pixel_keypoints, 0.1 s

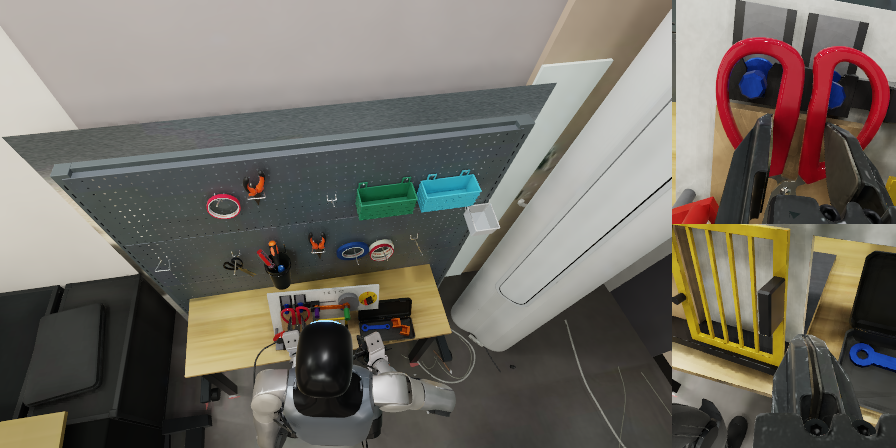R 78 386 1194, -44 -42 79, 89 -28 35, 0. L -132 318 1180, -15 -74 66, 99 -10 11, 30. Camera 1328, 0 -57 -82

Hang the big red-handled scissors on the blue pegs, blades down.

R542708500520671500525668500 L464691512465638512454641513
